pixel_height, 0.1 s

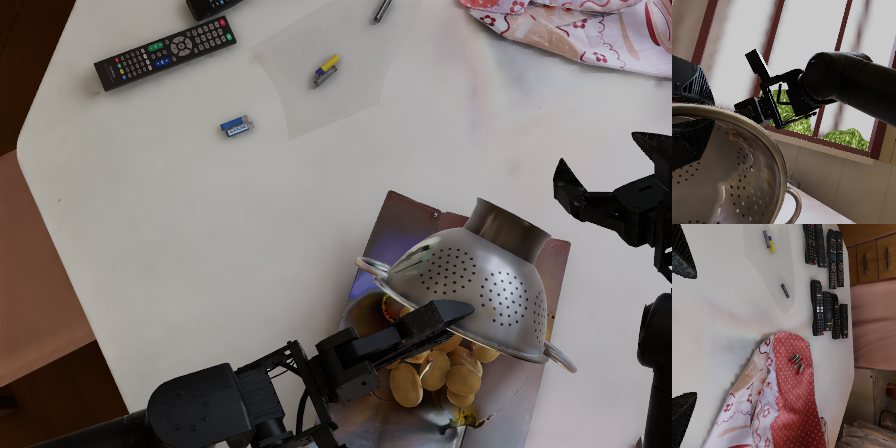R 318 1000 331, -28 59 76, 94 0 35, 95. L 141 924 111, 90 -7 43, 16 97 -19, 11. Camera 1210, 0 98 22, 100 0 0

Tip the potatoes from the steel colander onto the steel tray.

L462309291499500500489
